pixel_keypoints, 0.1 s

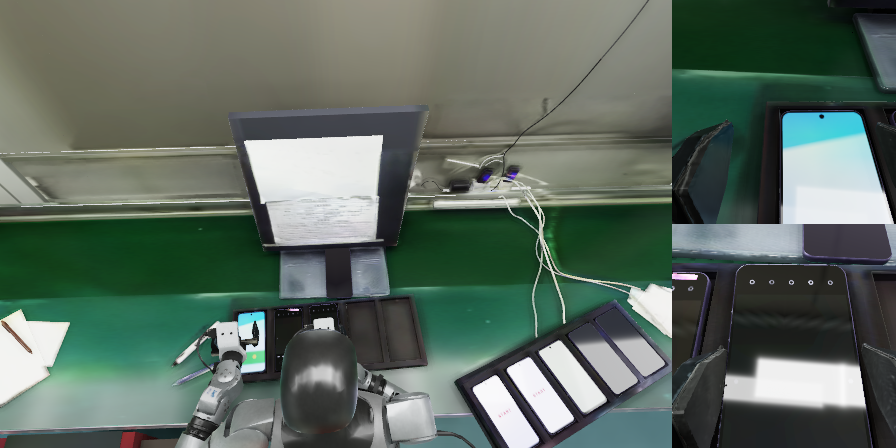R -29 278 1079, -7 -35 93, 99 -11 4, 76. L -250 260 1046, -7 -52 85, 100 -8 4, 79. Camera 1086, -2 -56 -83

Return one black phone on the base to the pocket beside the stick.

R493701504480660506500656504 L396708500423649500382654500
